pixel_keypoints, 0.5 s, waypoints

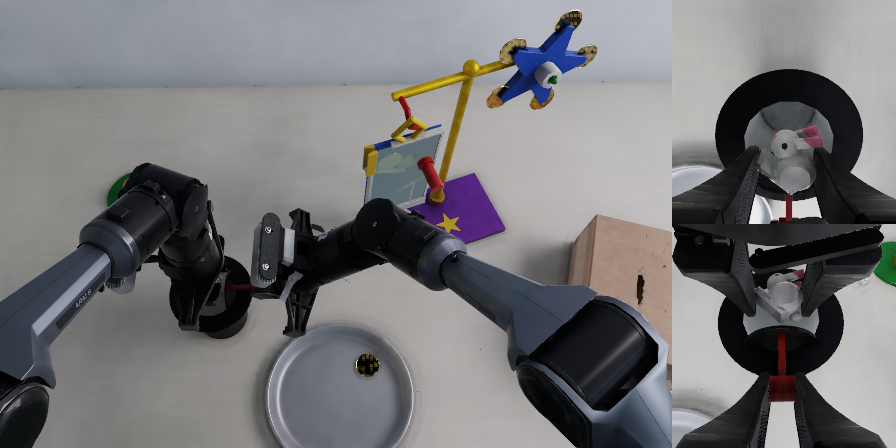R -98 80 803, -70 32 64, 1 -89 46, 15. L -168 79 797, 0 47 88, 1 -88 47, 35. Camera 862, -1 -47 -88

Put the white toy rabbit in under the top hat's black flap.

R488550501425606502427575498 L358547541378579532375625540
